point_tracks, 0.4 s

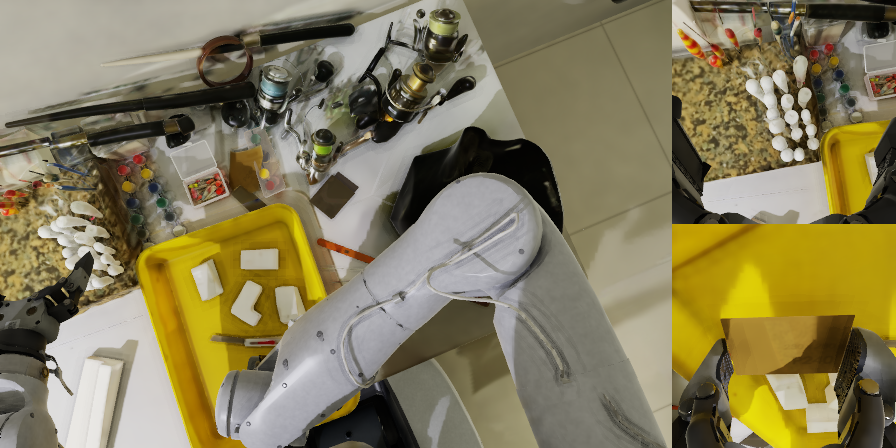R -86 246 822, -3 16 99, -100 -8 -1, 78. L -389 53 671, -19 -73 65, 97 -22 4, 121. Camera 907, 1 -10 -99
0: (275.6, 388.0, 0.704)
1: (312.7, 379.1, 0.823)
2: (251.8, 374.3, 0.822)
10: (19.8, 345.9, 0.593)
11: (92.5, 252.7, 0.674)
12: (-14.1, 276.8, 0.669)

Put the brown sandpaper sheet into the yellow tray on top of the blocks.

0: (270.2, 387.2, 0.752)
1: (305.0, 379.3, 0.870)
2: (250.2, 374.9, 0.869)
